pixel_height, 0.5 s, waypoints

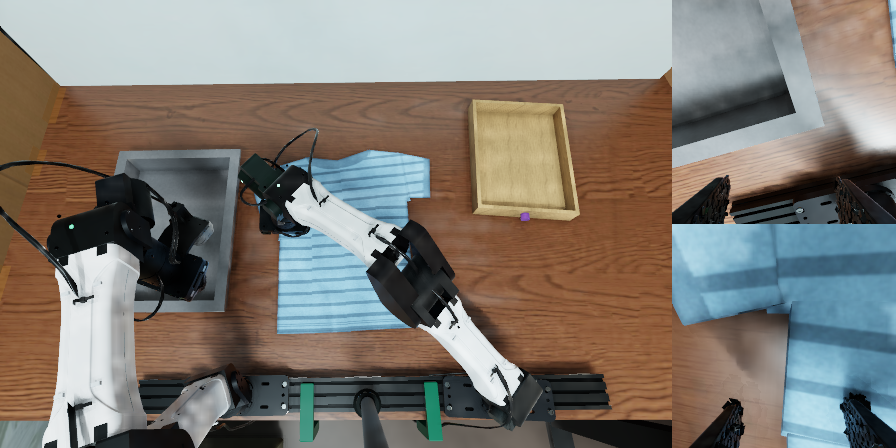R -144 777 284, -23 97 8, 97 23 5, 41. L -272 625 130, 1 100 -1, 95 -1 -32, 44. Camera 799, -3 94 35, 100 3 0

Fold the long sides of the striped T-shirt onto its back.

R286229008498501497459 L189280174500500500501
